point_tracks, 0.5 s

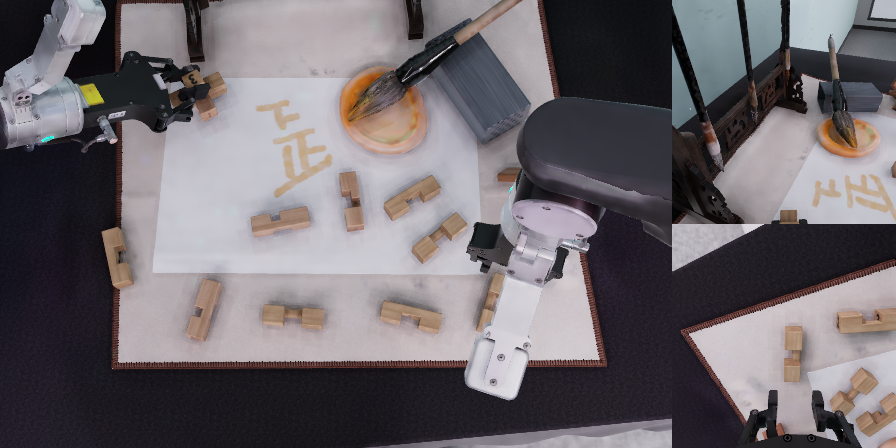R 169 42 815, 3 32 95, -95 -30 13, 33. L -156 -152 896, 77 -26 59, 50 82 -29, 18. Camera 860, -2 -31 -95
0: (531.3, 228.1, 0.701)
1: (534.4, 275.0, 0.811)
2: (481.9, 258.5, 0.818)
10: (86.5, 102.4, 0.825)
11: (199.1, 96.8, 0.891)
12: (183.5, 69.8, 0.902)

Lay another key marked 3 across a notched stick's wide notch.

0: (531.4, 228.1, 0.701)
1: (534.1, 274.9, 0.811)
2: (482.6, 258.7, 0.818)
10: (85.9, 103.2, 0.826)
11: (201.3, 102.2, 0.890)
12: (179.8, 65.2, 0.904)
